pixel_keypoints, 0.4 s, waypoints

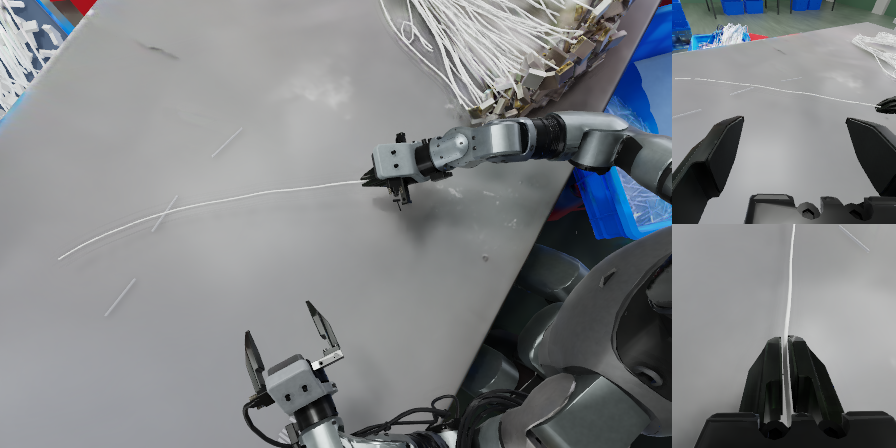R 54 -74 729, -76 22 61, -17 -98 14, 3. L -72 130 560, -40 -80 45, 90 -43 5, 82. Camera 773, 0 -21 -98

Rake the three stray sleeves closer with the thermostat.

R579399494521450491517436491 L481784500
